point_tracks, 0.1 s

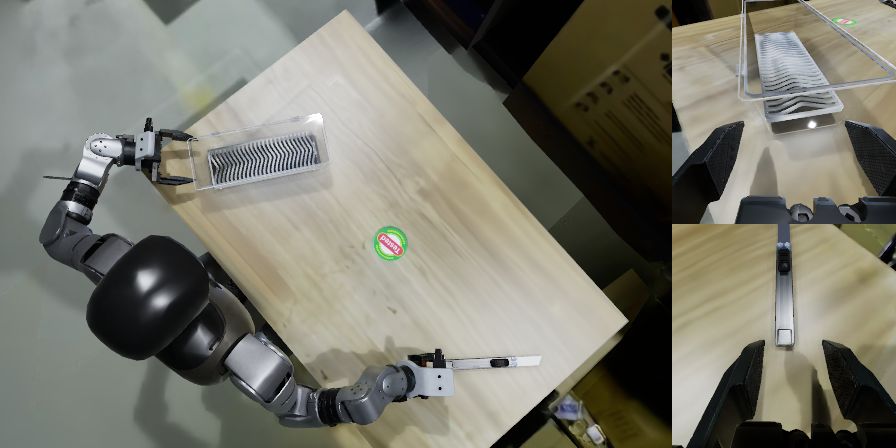R 210 291 953, 77 7 64, 3 99 -15, 45. L -303 -135 1013, 93 5 37, 0 99 -16, 82. Camera 1027, 0 -16 -99
0: (400.5, 378.9, 0.876)
1: (440.5, 353.9, 0.958)
2: (442.7, 388.0, 0.948)
10: (130.3, 153.6, 0.969)
11: (191.1, 183.4, 1.005)
12: (193.1, 136.5, 1.021)

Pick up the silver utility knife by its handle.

0: (402.6, 376.6, 0.883)
1: (442.6, 351.3, 0.963)
2: (445.5, 384.9, 0.953)
10: (141.8, 165.4, 0.972)
11: (202.5, 193.6, 1.010)
12: (203.2, 146.9, 1.027)
